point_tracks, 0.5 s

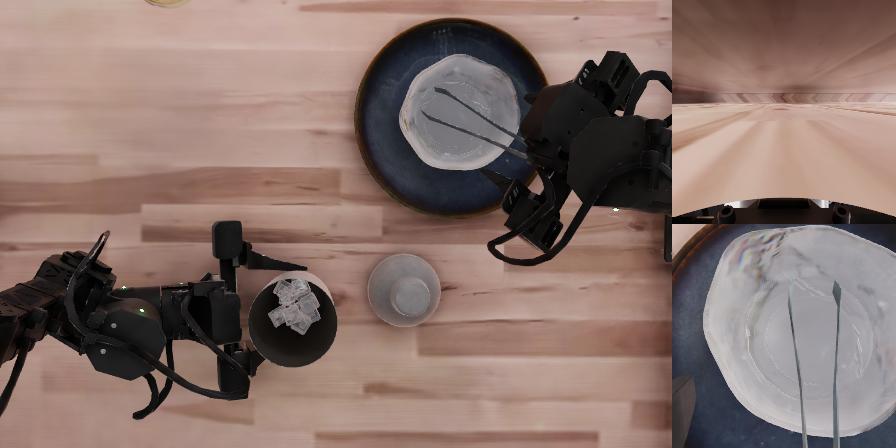R 171 -82 599, -52 -29 81, 52 -86 2, 79. L -43 87 689, 96 -4 27, -4 -100 -3, 70. Camera 722, 2 2 -100
0: (624.6, 165.8, 0.502)
1: (487.3, 183.1, 0.598)
2: (539.9, 95.0, 0.600)
10: (186.0, 310.8, 0.657)
11: (295.8, 261.7, 0.688)
12: (298.9, 342.5, 0.690)

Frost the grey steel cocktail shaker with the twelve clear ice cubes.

0: (591.4, 218.2, 0.536)
1: (458.0, 240.8, 0.618)
2: (488.1, 145.5, 0.619)
10: (185.8, 310.5, 0.656)
11: (295.7, 264.2, 0.688)
12: (298.6, 339.6, 0.690)
